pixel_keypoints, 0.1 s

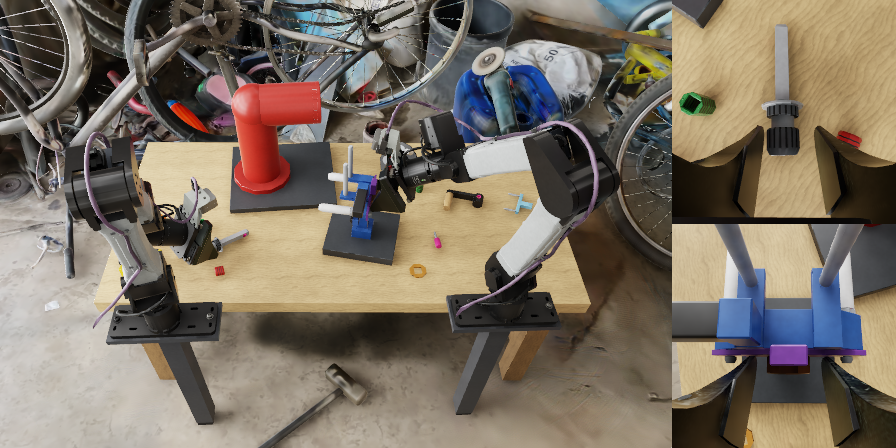R 88 -60 1188, -85 19 49, 21 -73 65, 57. L -285 51 1239, 63 4 77, 63 56 -54, 44. Camera 1402, 0 -66 -75

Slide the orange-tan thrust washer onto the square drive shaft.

R593439500538475502543441498 L326534502378546506365525502
